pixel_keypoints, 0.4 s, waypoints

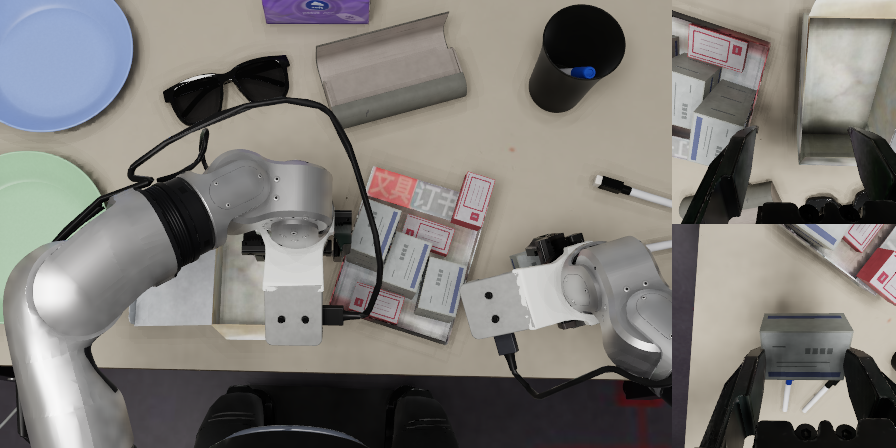R 195 51 804, -7 3 100, -28 -96 1, 48. L -34 25 821, 0 25 97, -100 -1 0, 61. Camera 905, 0 -24 -97

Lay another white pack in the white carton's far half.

R753588500715624500698537500 L494469501456551495536488507
